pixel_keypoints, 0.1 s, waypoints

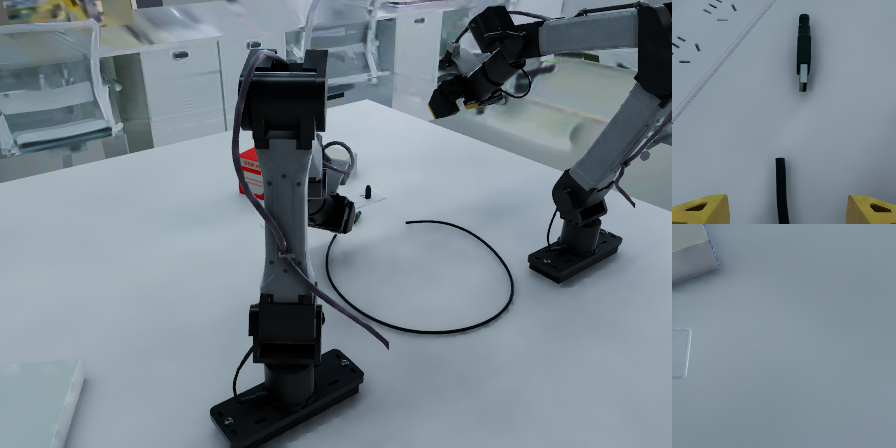R 244 -242 1243, -42 34 84, 81 -29 52, 90. L -9 -9 1117, 27 24 93, 93 18 -31, 41. Camera 589, 0 -88 -48

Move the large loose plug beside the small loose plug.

R652282500596336499635320501 L487461532519490530492482528
